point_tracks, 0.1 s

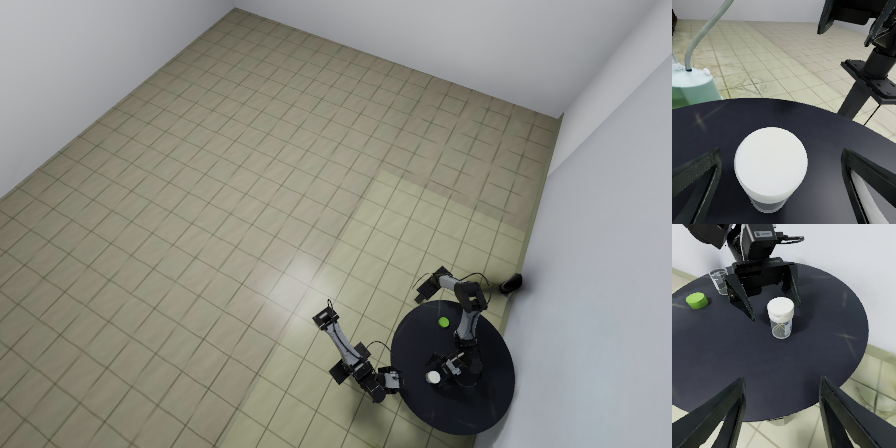R 279 682 1368, 89 18 42, 5 88 -47, 60. L 452 692 1432, -80 59 6, -55 -78 30, 98. Camera 2056, 0 -47 -88
0: (376.9, 380.7, 1.317)
1: (398.4, 369.7, 1.387)
2: (401.1, 390.0, 1.349)
10: (456.2, 360.1, 1.425)
11: (426.4, 363.3, 1.450)
12: (443.0, 386.9, 1.414)

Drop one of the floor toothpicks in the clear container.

0: (377.0, 380.8, 1.317)
1: (398.4, 369.6, 1.387)
2: (401.1, 390.1, 1.349)
10: (467.8, 353.9, 1.387)
11: (437.1, 357.8, 1.410)
12: (455.2, 382.3, 1.367)
